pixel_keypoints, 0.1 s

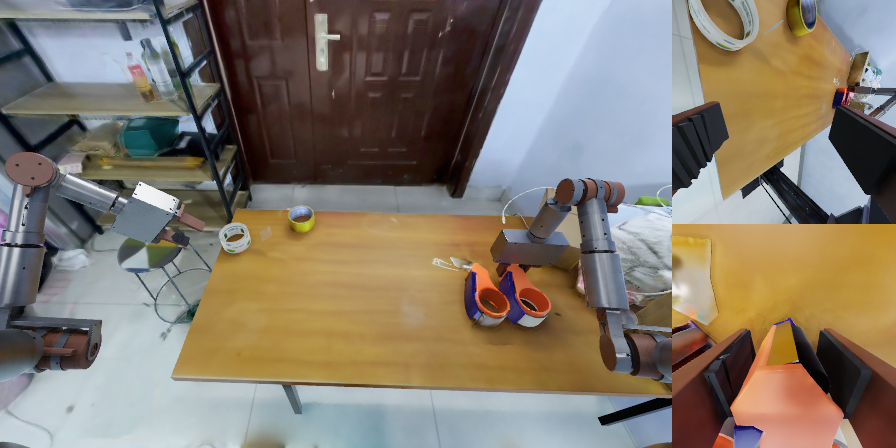R 482 131 807, 0 70 72, 100 5 -5, 43. L -354 22 707, 70 41 58, 71 -48 -51, 72. Base. Head 0 46. Camera 714, 0 -69 -72

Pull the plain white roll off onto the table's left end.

R701512456676558459683559462 B500500500
